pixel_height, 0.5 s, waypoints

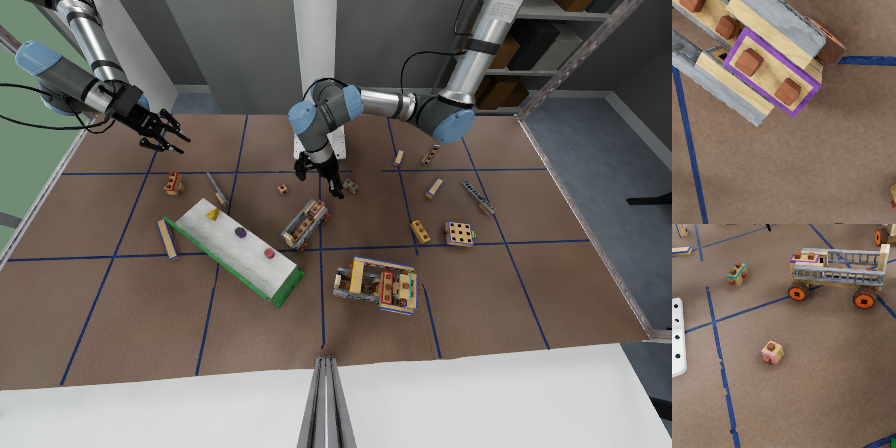R -493 544 534, 63 78 -6, -26 13 -96, 46. L 46 646 430, 38 91 -14, -4 17 98, 46. Camera 809, 4 91 42, 100 -5 0

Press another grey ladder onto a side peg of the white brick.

R161169146489472516501 L385189161486431518501
